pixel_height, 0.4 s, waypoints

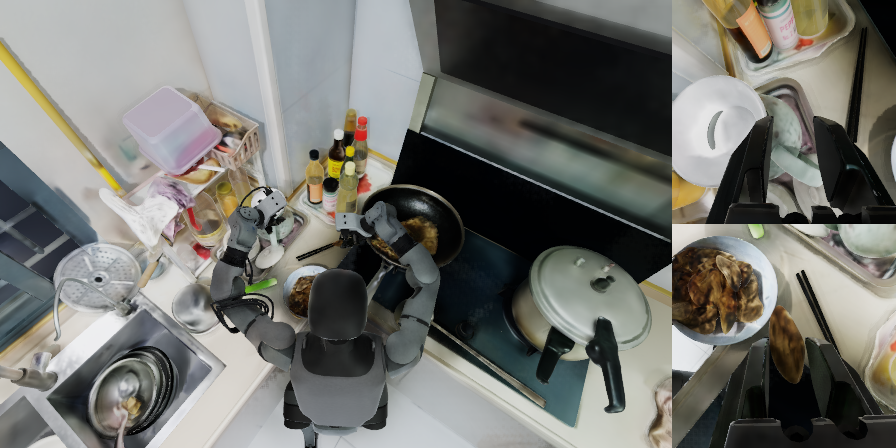R 43 833 506, -59 81 -2, -6 -2 100, 24. L -147 812 583, 46 68 57, 59 24 -77, 27. Camera 999, 2 83 56, 100 -3 0

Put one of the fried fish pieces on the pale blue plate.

R308276112503444478496 L280215188500500500501
